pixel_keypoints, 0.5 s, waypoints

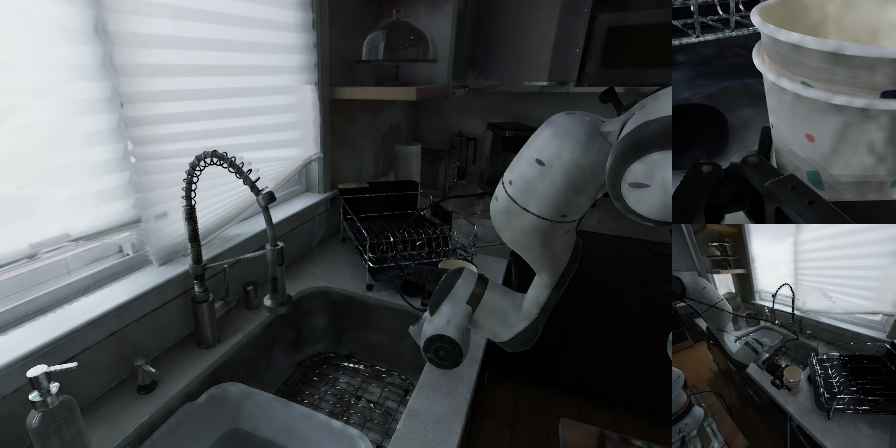R 300 176 977, 34 -13 93, 94 12 -33, 77. Camera 566, -1 -93 -36

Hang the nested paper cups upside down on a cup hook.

R614626499596597501639608498
